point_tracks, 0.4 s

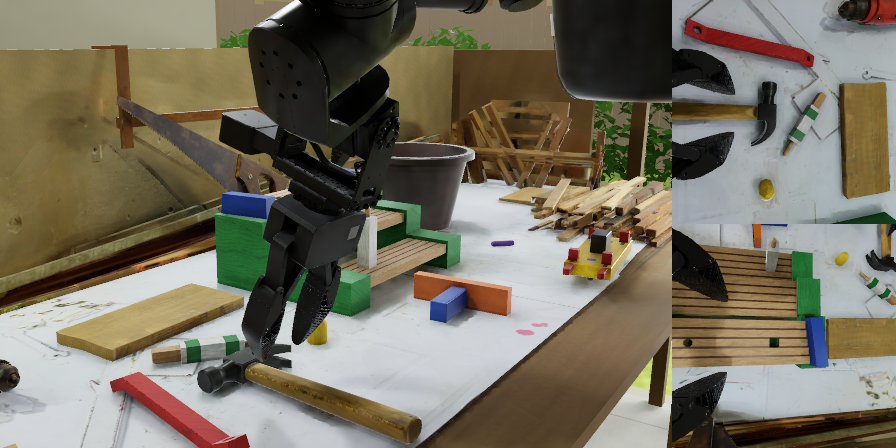R -41 -80 1188, -14 99 2, -80 -12 58, 87. L -56 122 765, -27 86 43, 62 -18 77, 49. Camera 351, 0 -97 -23
0: (320.3, 97.1, 1.186)
1: (337.1, 175.8, 1.157)
2: (284.0, 170.1, 1.219)
10: (310.7, 243.6, 0.714)
11: (302.6, 334.4, 0.792)
12: (256.8, 355.3, 0.739)

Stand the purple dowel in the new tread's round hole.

0: (332.4, 92.2, 1.183)
1: (352.8, 169.4, 1.149)
2: (299.8, 167.6, 1.217)
10: (310.7, 243.6, 0.714)
11: (302.9, 334.3, 0.792)
12: (256.7, 355.4, 0.739)
